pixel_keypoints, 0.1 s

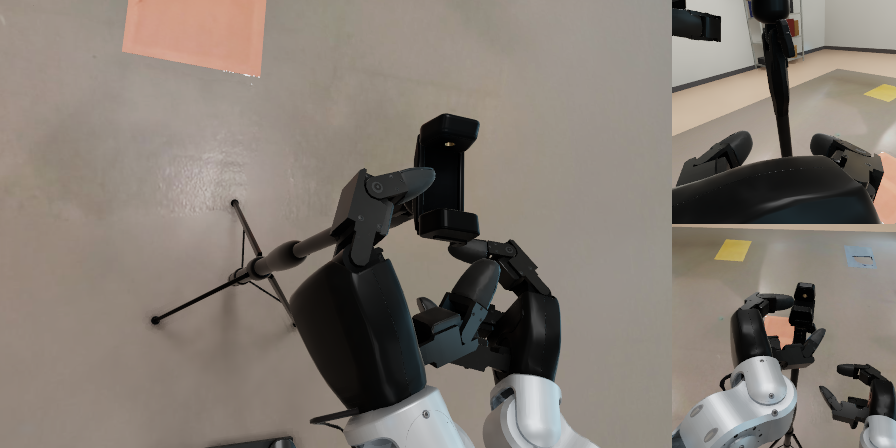R 97 45 517, -82 -58 0, 53 -74 41, 52, tips -15 50 122, -17 111 119, -46 42 50. L 74 0 367, 72 -59 37, -57 -80 -17, 59, tips 22 47 120, 25 118 121, 51 44 51. Camera 1270, 32 -16 -93

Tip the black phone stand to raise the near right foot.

R718691500588628497628525502t500501500i500499500 L443757469548465472628638477t500499500i500501500
